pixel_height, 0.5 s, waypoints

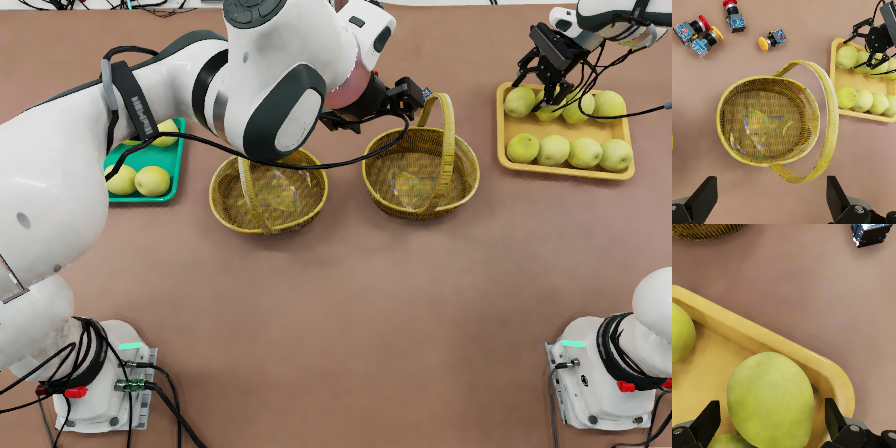R 479 893 679, -39 89 -24, -38 8 92, 88. L 75 576 393, 42 88 22, 90 -43 -2, 89. Camera 938, -1 94 35, 100 1 0

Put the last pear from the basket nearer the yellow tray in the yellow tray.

R552078113499500500501 L382131350498502501500
